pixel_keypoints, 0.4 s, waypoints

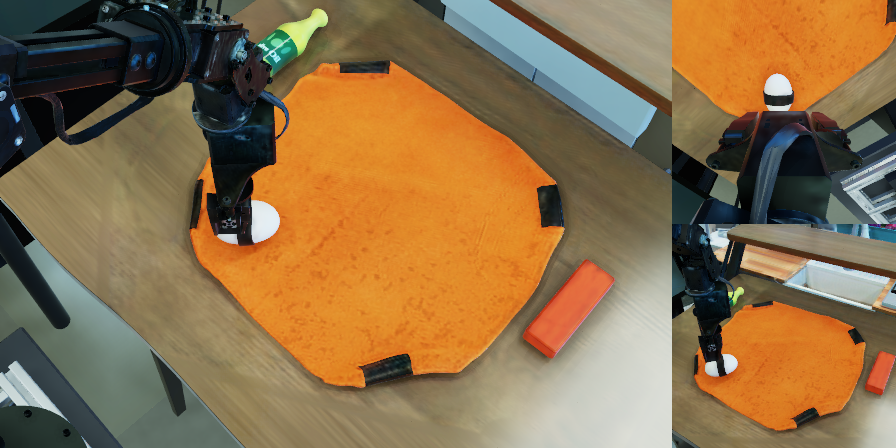R -81 -26 650, -3 53 85, 9 85 -52, 55. Camera 629, 0 -50 -86

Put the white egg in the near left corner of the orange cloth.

R383286494396378498398506495
